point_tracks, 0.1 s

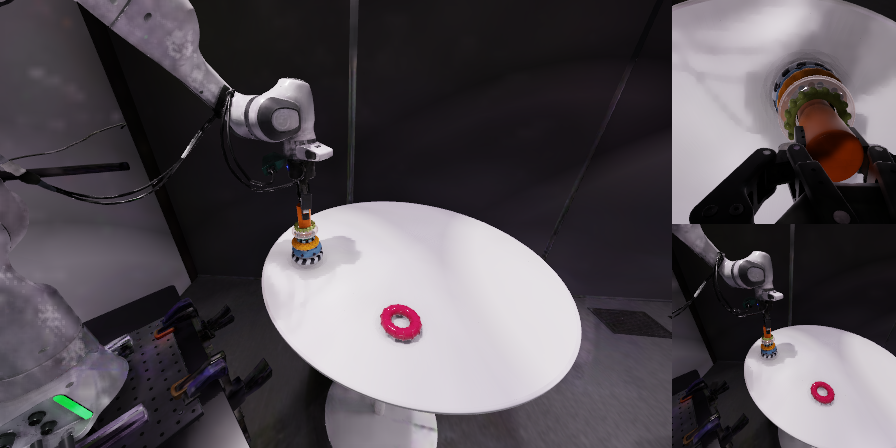R -95 -33 725, 1 88 47, -24 -46 86, 39. Camera 490, -2 -88 -48
0: (301.8, 174.6, 0.669)
1: (306.2, 217.4, 0.700)
2: (303.7, 209.3, 0.751)

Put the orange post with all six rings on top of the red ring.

0: (309.6, 163.4, 0.622)
1: (313.2, 206.8, 0.671)
2: (312.1, 204.0, 0.688)
